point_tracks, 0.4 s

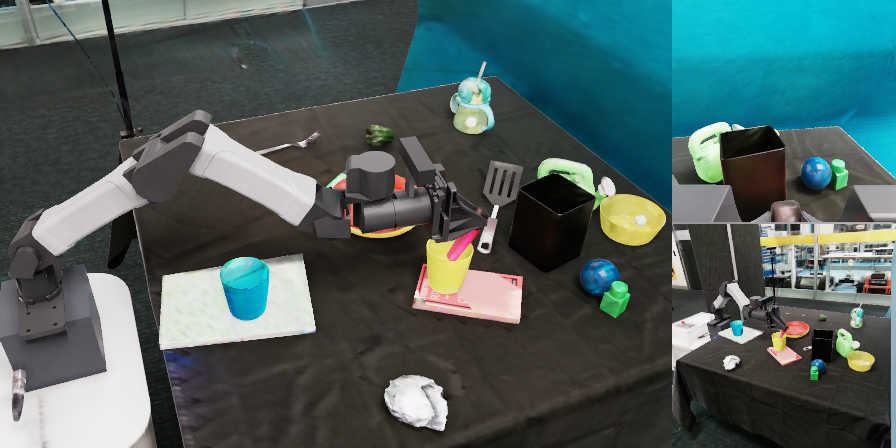R 225 -9 1092, 97 -16 17, 23 61 -76, 21. Camera 805, 0 -79 -61
0: (404.8, 230.4, 1.071)
1: (471.7, 211.1, 1.107)
2: (481.6, 226.5, 1.076)

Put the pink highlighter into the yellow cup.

0: (399.0, 239.9, 1.077)
1: (467.5, 220.1, 1.105)
2: (473.8, 229.6, 1.085)
